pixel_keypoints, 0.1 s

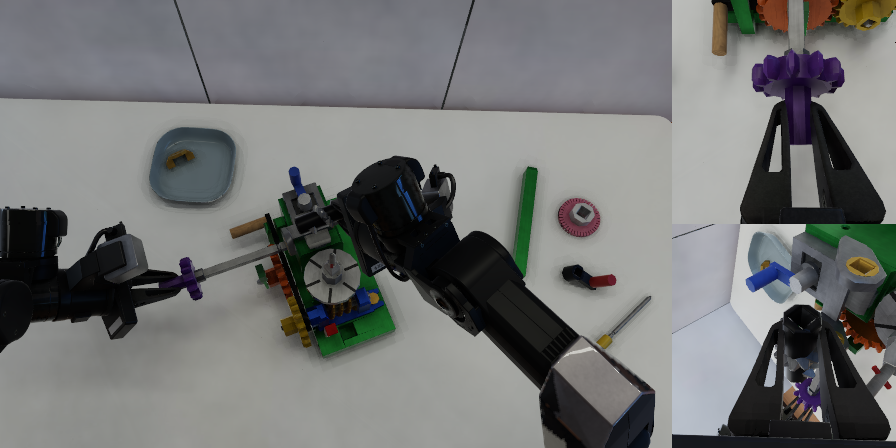R 7 -14 760, -45 -25 85, 30 86 41, 21. L -214 78 784, 73 -2 69, 35 87 -35, 16. Camera 894, 0 -38 -93

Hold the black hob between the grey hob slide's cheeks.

R556524500501475505506495494 L239604500336601503332580496
